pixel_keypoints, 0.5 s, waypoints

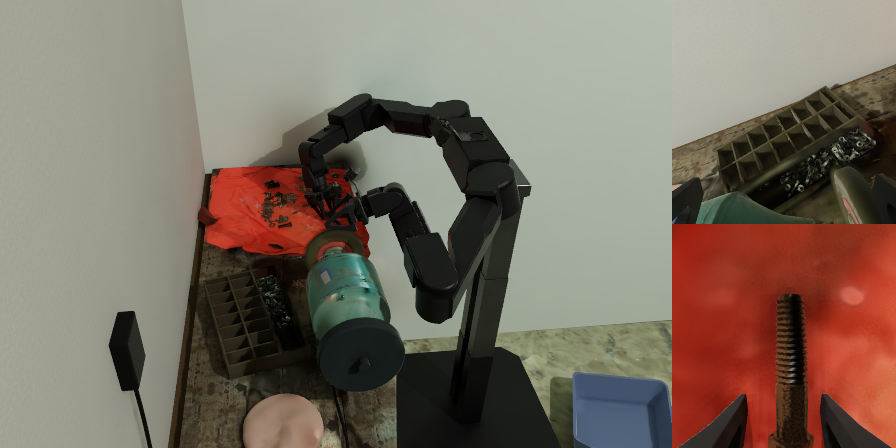R -27 -32 2107, 28 93 26, -76 37 -53, 42. L -12 -13 1575, -93 33 16, 7 -28 96, 99. Camera 1177, 0 -83 -56

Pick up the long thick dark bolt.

R482436500495484494490488505
